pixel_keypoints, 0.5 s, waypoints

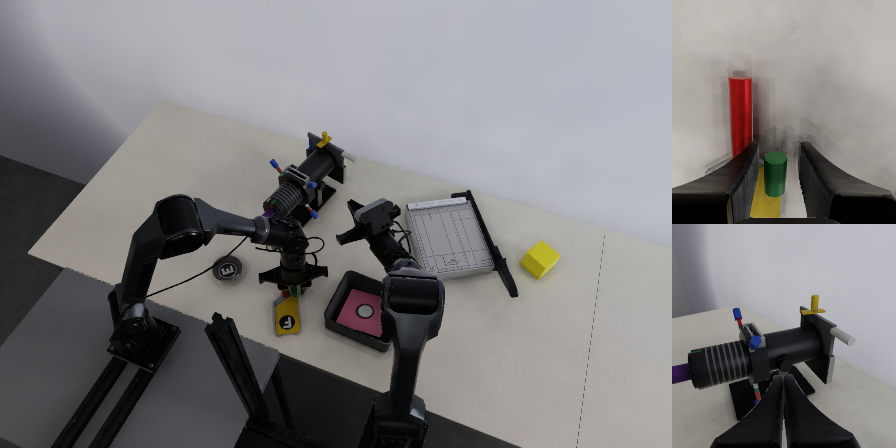R 40 -42 1203, -51 -61 60, 85 -43 29, 0. L -102 161 1273, -2 58 81, 99 -9 9, 28. Camera 1154, 0 -58 -82

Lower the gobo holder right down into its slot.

R545521500513476500520471500 L447530476460571476444574478
